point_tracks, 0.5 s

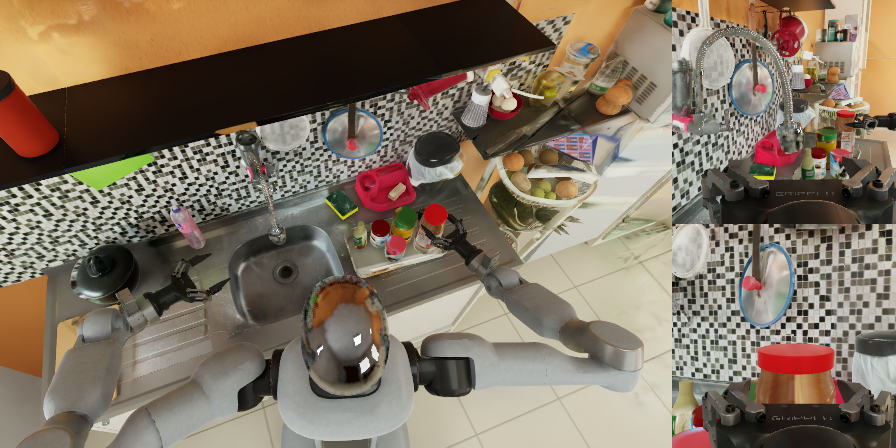R 317 -18 1265, -60 -67 44, 80 -51 31, 88. L -308 111 1020, 75 -47 46, 65 63 -42, 94. Camera 1243, -2 -54 -84
0: (459.2, 243.7, 1.212)
1: (420.2, 226.9, 1.248)
2: (444.1, 210.2, 1.282)
10: (177.1, 290.7, 0.965)
11: (231.3, 280.8, 0.996)
12: (208.8, 251.7, 1.044)

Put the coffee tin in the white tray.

0: (475.1, 242.0, 1.135)
1: (432.5, 225.3, 1.172)
2: (457.2, 207.2, 1.207)
10: (146.3, 291.2, 0.883)
11: (205.9, 274.2, 0.918)
12: (176.1, 245.0, 0.964)
